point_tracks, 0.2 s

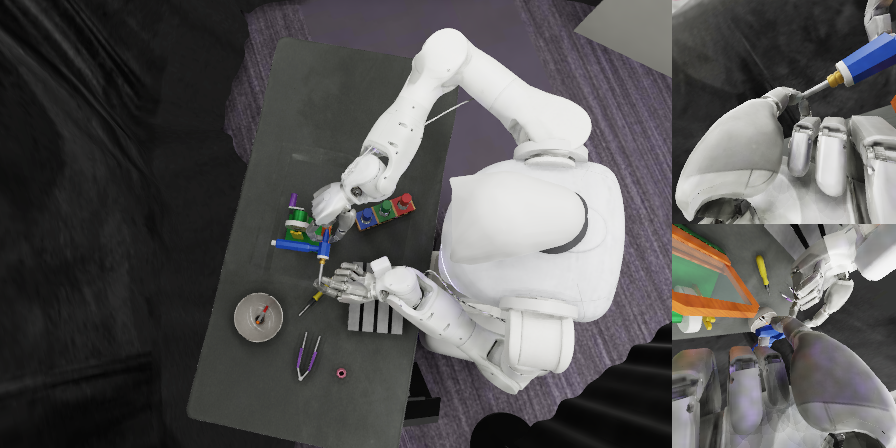R -26 41 1232, -8 69 72, 98 17 -5, 13, tips -46 -78 195, -46 -99 193, -28 -72 101, -7 -73 95, 13 -82 86. L -39 143 1208, -82 -38 -42, -48 8 87, 3, tips -41 83 188, -42 95 188, -26 75 101, -7 77 96, 12 80 85. Camera 1402, 0 -21 -98
0: (329.1, 206.4, 1.145)
1: (319.4, 238.7, 1.233)
2: (332.0, 240.9, 1.231)
3: (-0.046, -0.078, 0.195)
4: (-0.046, -0.099, 0.193)
5: (-0.028, -0.072, 0.101)
6: (-0.007, -0.073, 0.095)
7: (0.013, -0.082, 0.086)
10: (358.9, 296.2, 1.258)
11: (318.5, 280.8, 1.218)
12: (322.7, 281.0, 1.198)
13: (-0.041, 0.083, 0.188)
14: (-0.042, 0.095, 0.188)
15: (-0.026, 0.075, 0.101)
16: (-0.007, 0.077, 0.096)
17: (0.012, 0.080, 0.085)

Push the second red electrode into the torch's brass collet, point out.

0: (329.2, 206.9, 1.145)
1: (322.0, 239.7, 1.232)
2: (329.7, 241.0, 1.231)
3: (-0.047, -0.078, 0.195)
10: (359.3, 293.2, 1.260)
11: (319.2, 277.6, 1.218)
12: (322.8, 277.8, 1.201)
13: (-0.041, 0.083, 0.189)
14: (-0.042, 0.095, 0.189)
